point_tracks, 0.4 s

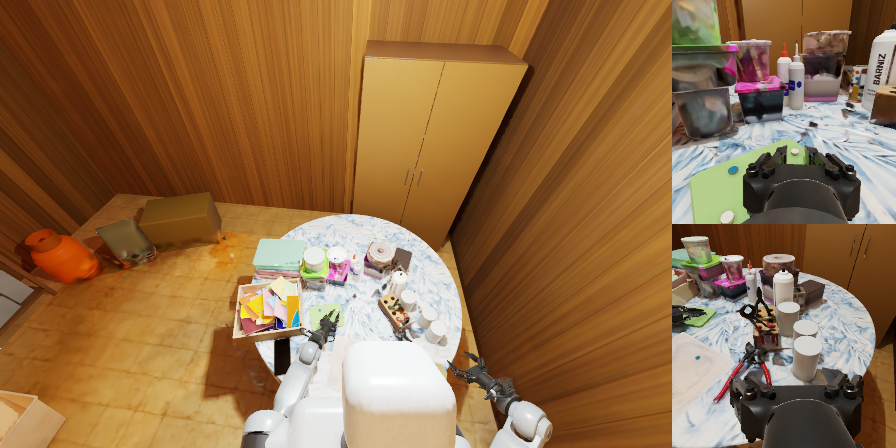R 497 546 1059, -29 -14 95, 93 -28 24, 89. L 3 463 1361, 41 -39 82, 90 32 -29, 28. Camera 1334, 1 -69 -72
0: (480.9, 377.4, 0.945)
1: (445.9, 362.3, 1.046)
2: (467.5, 351.6, 1.072)
10: (326.5, 328.1, 1.263)
11: (340.7, 313.6, 1.354)
12: (332.5, 309.7, 1.368)

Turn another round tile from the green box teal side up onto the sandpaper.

10: (326.7, 328.2, 1.266)
11: (340.9, 313.8, 1.357)
12: (332.5, 309.8, 1.372)
